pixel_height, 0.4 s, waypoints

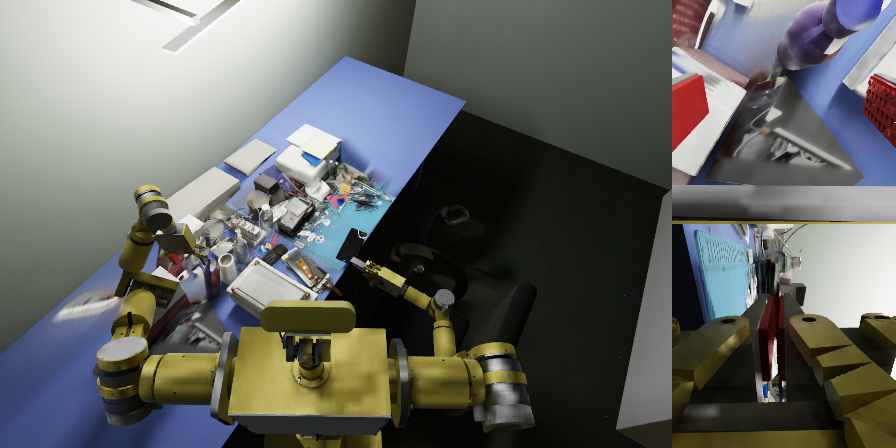R 82 1259 702, -83 -1 55, 0 -100 -1, 3. L -468 1086 601, 0 100 1, 100 0 0, 83. Camera 1312, 1 82 57, 100 -1 0

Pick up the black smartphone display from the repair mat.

R341224157479519537497 L191263226500500500500
